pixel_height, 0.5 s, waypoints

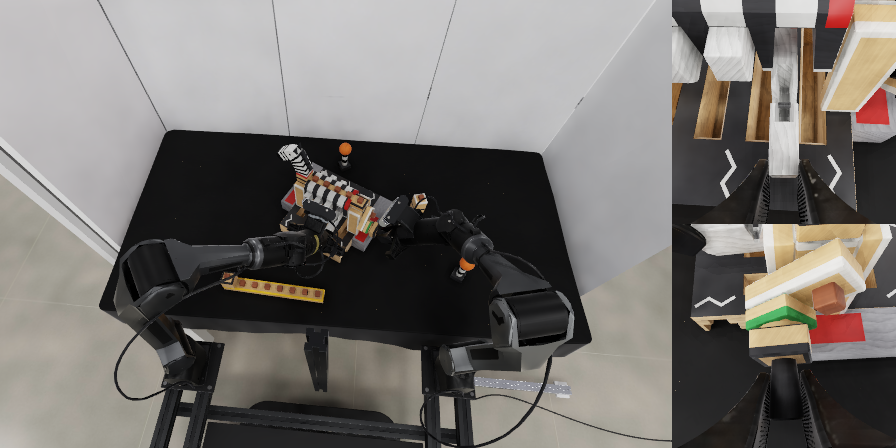R 135 821 441, -54 77 34, 55 1 84, 17. L -12 833 448, 30 77 56, 88 1 -47, 15. Camera 922, 2 87 50, 100 -2 0

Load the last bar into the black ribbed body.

R385235101500500500483 L335222091500501500485
